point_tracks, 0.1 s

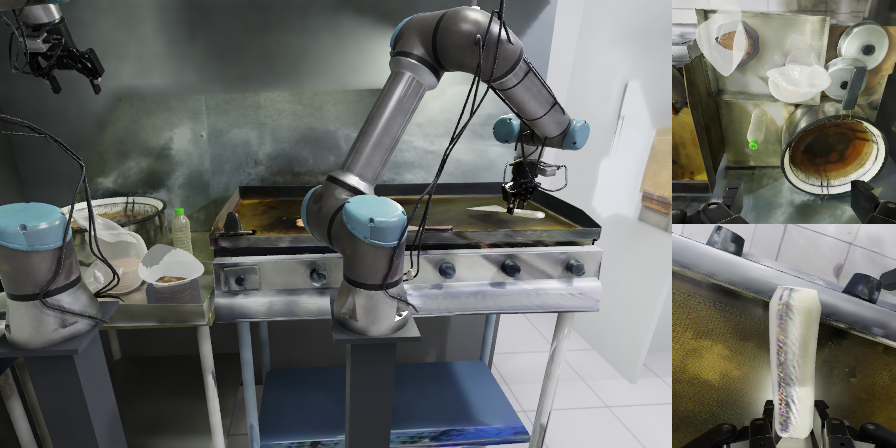R 566 -45 1249, -3 89 45, -92 15 -36, 33. L -627 -321 965, -5 66 75, -100 2 -8, 87. Camera 465, 0 -94 -35
0: (524.5, 173.6, 1.194)
1: (521.4, 208.5, 1.258)
2: (508.6, 210.8, 1.239)
10: (55.3, 43.2, 0.875)
11: (55.9, 92.4, 0.960)
12: (101.9, 92.8, 0.969)

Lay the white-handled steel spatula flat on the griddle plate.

0: (517.2, 176.8, 1.223)
1: (510.4, 210.7, 1.286)
2: (505.1, 211.3, 1.281)
